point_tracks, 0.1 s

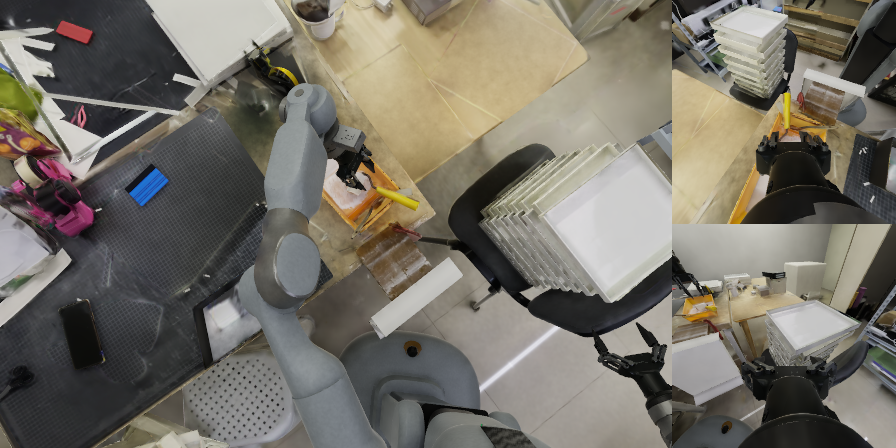R 645 236 1048, -13 -70 70, 99 -15 3, 102. L 80 -108 1112, 45 35 82, -44 89 -13, 49. Camera 1200, 0 -15 -99
0: (645.6, 374.1, 0.964)
1: (588.6, 329.9, 1.046)
2: (639.6, 321.7, 1.050)
10: (347.4, 157.0, 1.013)
11: (362.5, 192.2, 1.107)
12: (374.6, 167.9, 1.116)

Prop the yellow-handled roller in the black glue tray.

10: (349.6, 155.5, 1.016)
11: (364.1, 191.1, 1.109)
12: (376.5, 167.0, 1.118)
